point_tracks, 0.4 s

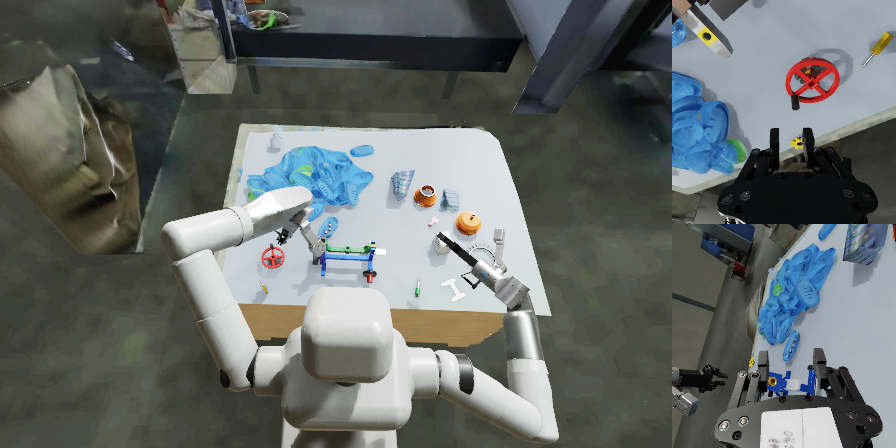R 351 48 1148, -57 -59 57, 51 29 81, 40. L -167 47 1204, -21 37 91, -60 68 -42, 21. Camera 1243, 1 -51 -86
0: (473.5, 262.9, 1.080)
1: (441.6, 236.4, 1.124)
2: (446.4, 241.1, 1.173)
10: (290.4, 224.9, 1.095)
11: (282.9, 242.0, 1.195)
12: (290.9, 233.5, 1.212)

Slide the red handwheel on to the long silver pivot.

0: (473.5, 262.9, 1.080)
1: (441.6, 236.4, 1.124)
2: (446.4, 241.1, 1.172)
10: (285.6, 229.1, 1.141)
11: (279.0, 245.1, 1.242)
12: (286.6, 237.0, 1.259)
